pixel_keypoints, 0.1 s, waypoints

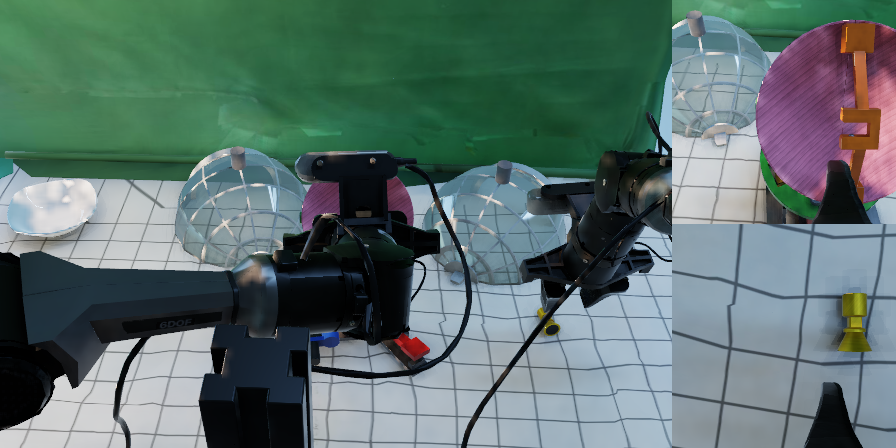R 275 86 882, -3 57 82, 99 -7 9, 42. L 24 4 760, -2 -20 98, 100 -3 1, 34. Camera 718, 0 -77 -64

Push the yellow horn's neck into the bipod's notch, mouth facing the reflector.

R762526500703613500756605500 L528548500550504500494507500
